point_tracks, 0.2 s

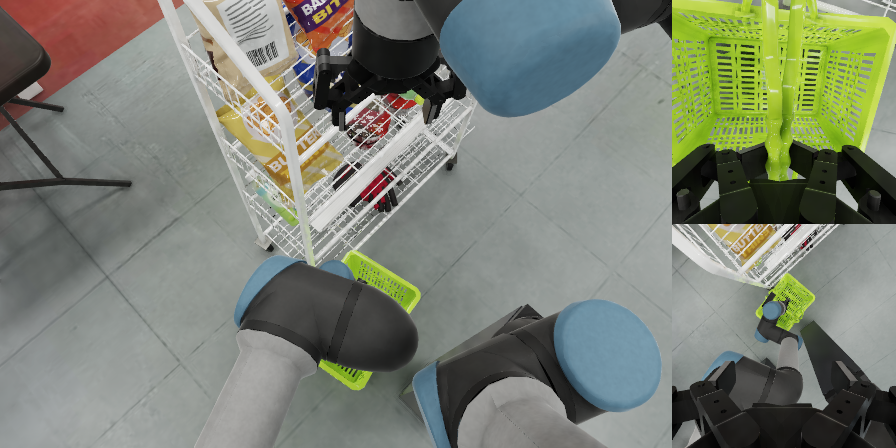R 52 -113 535, 0 38 93, 100 -8 3, 85. L 51 219 1335, 19 37 91, 51 -83 23, 0. Camera 1652, -1 -36 -93
0: (397.0, 35.9, 0.424)
1: (335.4, 121.1, 0.534)
2: (433.3, 113.9, 0.537)
10: (347.5, 295.5, 1.226)
11: (357.2, 303.3, 1.337)
12: (353.3, 309.9, 1.333)

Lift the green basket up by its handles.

0: (397.0, 36.0, 0.424)
1: (335.4, 121.2, 0.534)
2: (433.3, 114.0, 0.537)
10: (348.8, 296.0, 1.213)
11: (358.5, 303.7, 1.325)
12: (354.7, 310.3, 1.320)
